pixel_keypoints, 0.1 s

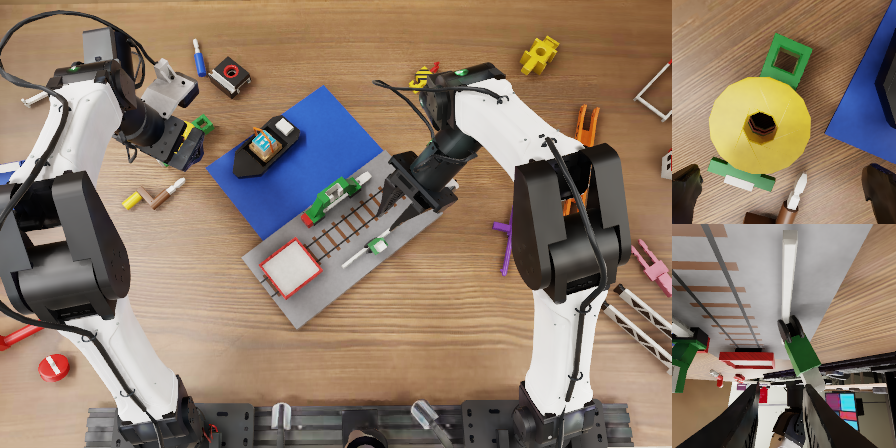R 81 -9 853, -54 65 54, 64 73 -24, 25. L -263 -131 907, 15 10 98, 89 42 -18, 89. Camera 890, -1 -31 -95

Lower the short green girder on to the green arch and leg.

R603407500544477499562505501 L298339503364392504304350502
